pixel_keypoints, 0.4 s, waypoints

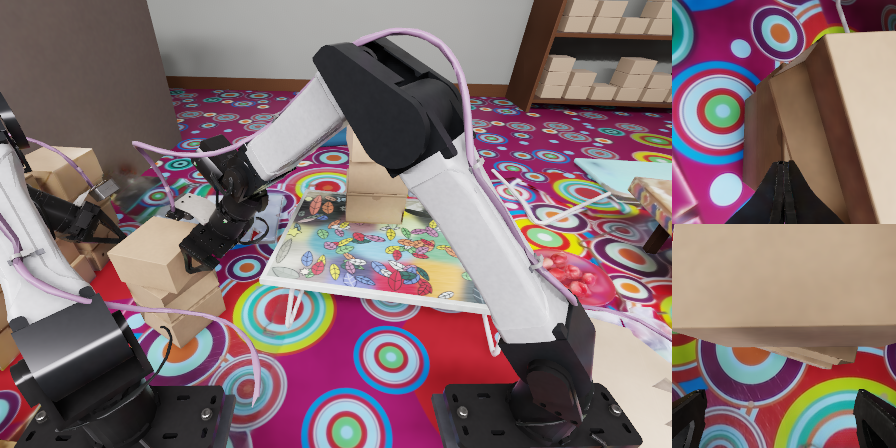R -247 59 624, -60 60 53, 24 -49 83, 74. L -438 28 674, 61 42 67, 76 -9 -64, 0. Camera 623, 2 -82 -57

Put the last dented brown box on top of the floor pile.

R396483498352563500383517504 L213476485287516483284518484
